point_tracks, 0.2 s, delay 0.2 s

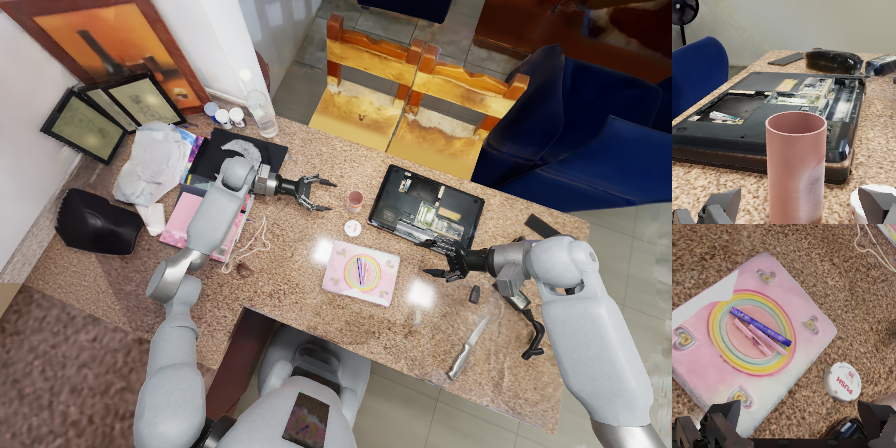R 223 90 732, -67 5 74, -37 -89 -27, 77. L -7 -85 887, 95 19 23, -13 96 -24, 78. Camera 916, 0 -24 -97
0: (466.6, 260.1, 0.643)
1: (425.6, 273.5, 0.746)
2: (415.0, 242.1, 0.719)
10: (296.8, 189.3, 0.860)
11: (331.7, 212.0, 0.876)
12: (335.8, 183.3, 0.899)

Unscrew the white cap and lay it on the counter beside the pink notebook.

0: (466.7, 260.2, 0.643)
1: (425.7, 273.7, 0.746)
2: (415.0, 242.0, 0.719)
10: (289.2, 185.8, 0.840)
11: (325.0, 209.1, 0.856)
12: (329.4, 179.6, 0.879)
